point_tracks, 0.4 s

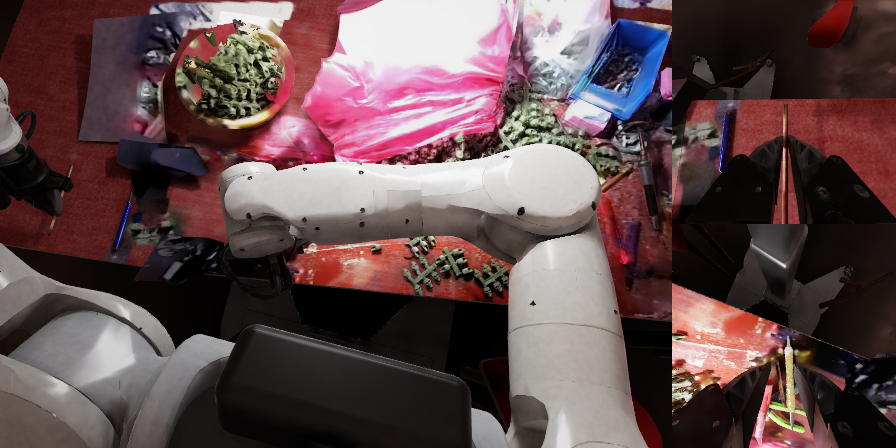R -100 47 745, 0 27 96, -97 24 -7, 27. L -518 -27 778, -6 57 82, -99 -16 4, 5. Camera 810, 0 -25 -97
0: (269.0, 233.5, 0.629)
1: (292.5, 247.2, 0.746)
2: (266.2, 253.9, 0.743)
10: (18.2, 164.5, 0.680)
11: (48.1, 208.1, 0.779)
12: (61.0, 210.3, 0.778)

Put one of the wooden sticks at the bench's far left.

0: (263.1, 235.1, 0.631)
1: (286.7, 246.6, 0.749)
2: (261.6, 254.4, 0.745)
10: (15.4, 165.0, 0.682)
11: (46.8, 208.6, 0.781)
12: (57.2, 210.2, 0.781)
